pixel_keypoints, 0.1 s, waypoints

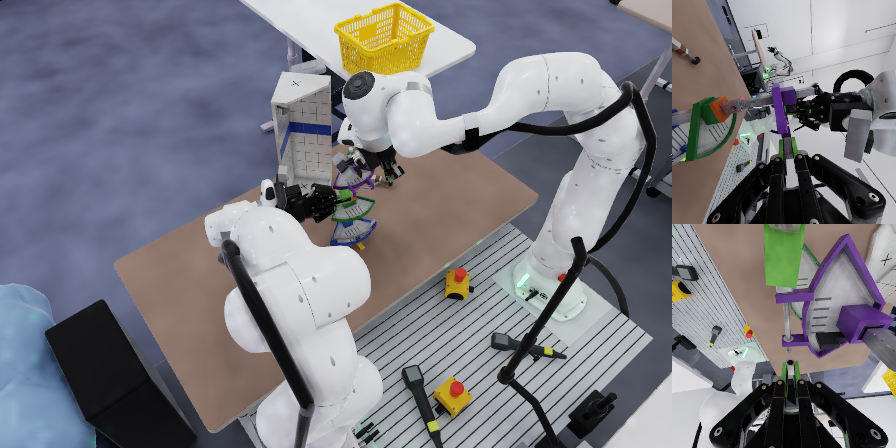R 141 -127 1242, 26 44 86, -49 -71 51, 13. L 23 -69 1210, 95 -26 20, 2 -58 -82, 14. Camera 1171, 0 -63 -78

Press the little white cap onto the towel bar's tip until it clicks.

R543390497554433500550426495 L464477500509456505509462495
